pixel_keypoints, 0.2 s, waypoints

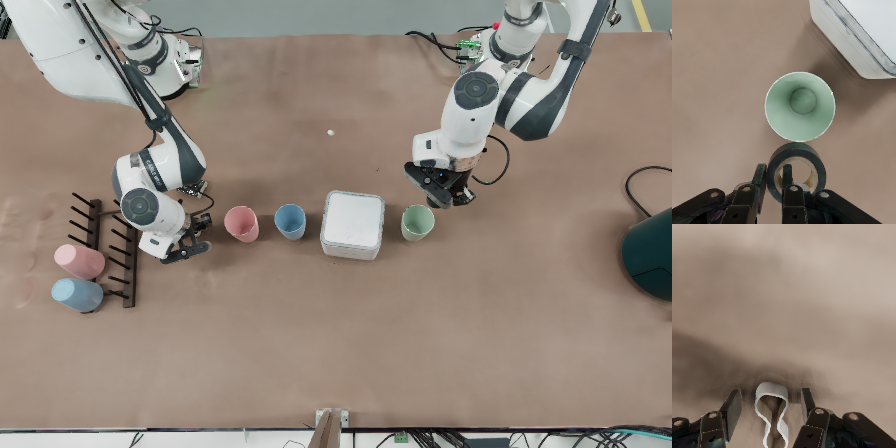R -394 20 1105, -6 15 99, -93 34 -11, 51. L 257 -60 952, 10 45 89, -65 -65 40, 14. Camera 1054, -2 -35 -94

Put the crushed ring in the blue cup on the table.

R345500497372502498344517497 L599439504591475501596483506
